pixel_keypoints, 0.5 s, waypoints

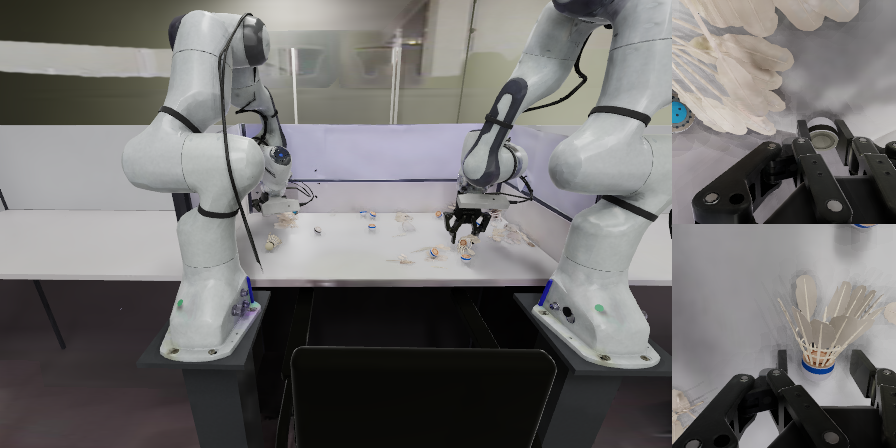R 405 53 1061, 1 92 39, -100 -1 5, 55. L -270 -47 1314, -28 49 83, -90 16 -40, 26. Camera 483, 0 -92 -39

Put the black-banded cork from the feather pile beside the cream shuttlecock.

R619437490625492491604492490 L436438440428472440433469435
